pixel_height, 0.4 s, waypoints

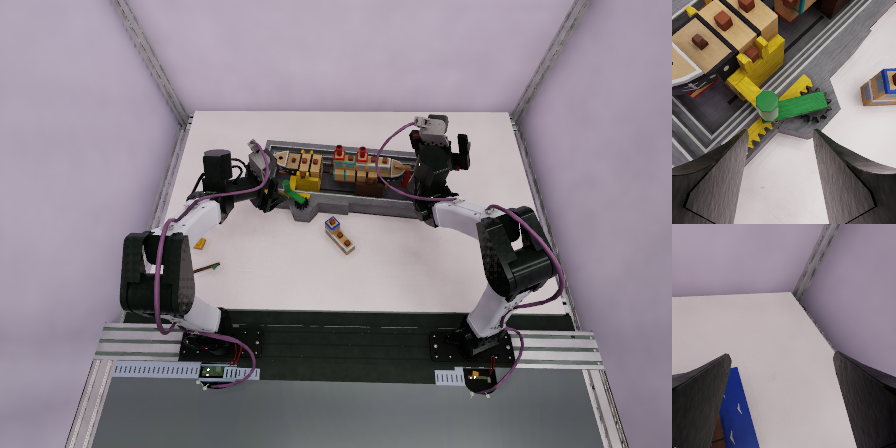R 283 721 632, 48 -3 87, 81 -36 -46, 85. L -168 812 550, 72 44 53, 61 -3 -80, 54. Camera 935, -1 88 48, 100 2 0

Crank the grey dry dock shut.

R451142214500500500501 L284184118503496501500
